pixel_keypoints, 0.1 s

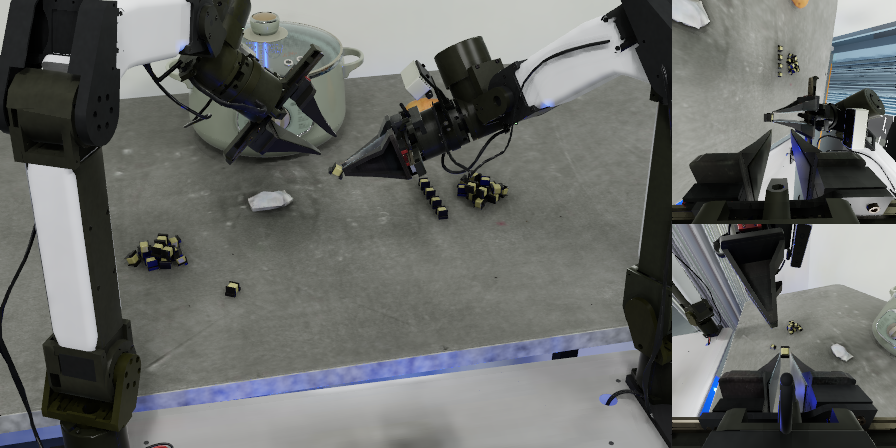R 20 -69 1241, -92 38 14, -3 -42 91, 12. L -18 -100 1204, 71 46 53, 65 -72 -25, 26. Camera 748, 0 -85 -53

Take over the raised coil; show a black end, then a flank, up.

R612356504520412501518402491 L415302507503360505477406506
